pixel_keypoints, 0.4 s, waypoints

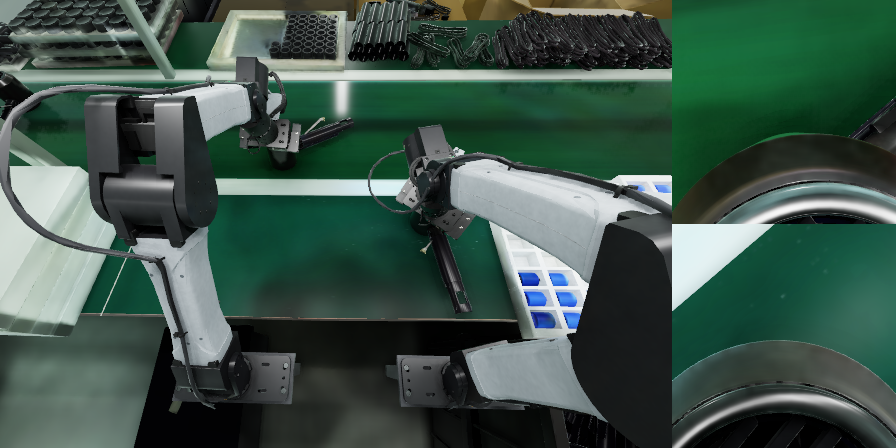R 216 -31 583, 34 10 94, 75 58 -33, 98. L -152 -209 693, 8 0 100, 99 10 -7, 98. Camera 574, -2 -46 -89

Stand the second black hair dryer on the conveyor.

R596465505572457506621504503 L426356500465383500419378500
